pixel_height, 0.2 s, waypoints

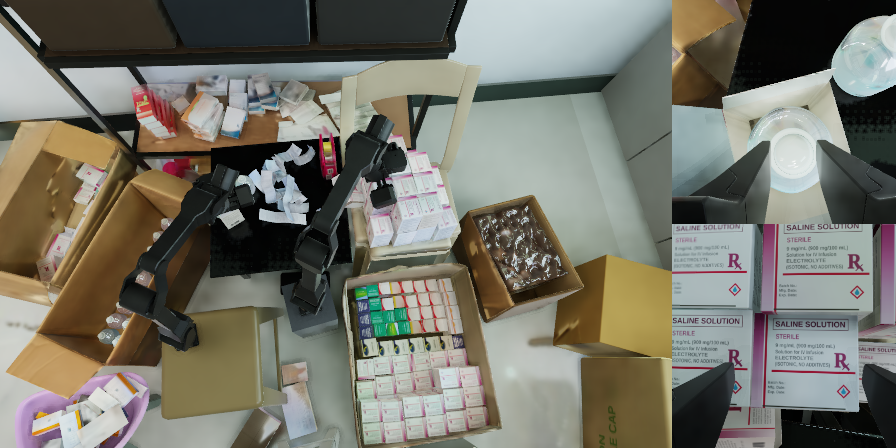R 127 1039 458, 35 94 8, 22 0 -98, 61. L -335 1131 428, -16 91 38, 94 2 34, 19. Camera 1656, 0 95 31, 100 0 0

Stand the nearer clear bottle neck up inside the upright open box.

R383181617500500500499 L223204517500501501494
